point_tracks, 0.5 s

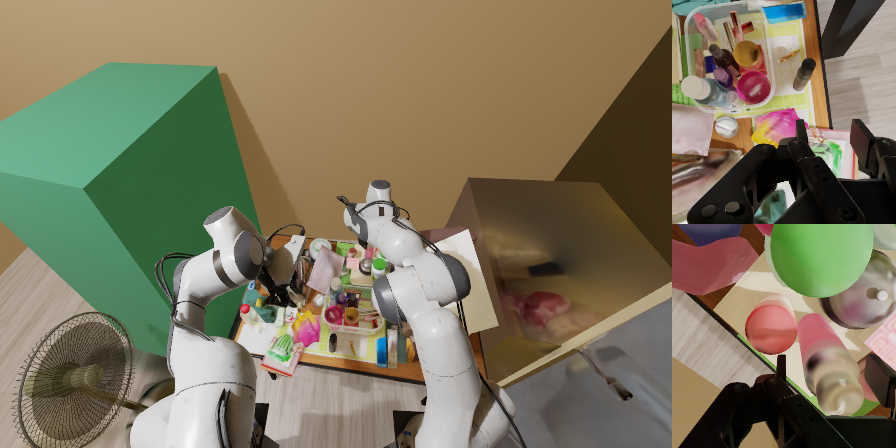R 151 87 1267, -2 66 75, -79 45 -42, 62. L -119 215 836, 41 68 61, -25 72 -65, 39. Camera 1123, 2 -66 -75
0: (373.5, 225.8, 1.177)
1: (377.2, 239.4, 1.284)
2: (363.3, 248.3, 1.250)
10: (272.7, 274.1, 0.763)
11: (291.4, 307.4, 0.817)
12: (298.5, 289.2, 0.855)

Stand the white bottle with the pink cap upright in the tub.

0: (373.5, 225.7, 1.175)
1: (377.1, 239.3, 1.282)
2: (363.3, 248.2, 1.248)
10: (272.7, 274.1, 0.763)
11: (291.5, 307.4, 0.817)
12: (298.5, 289.2, 0.855)
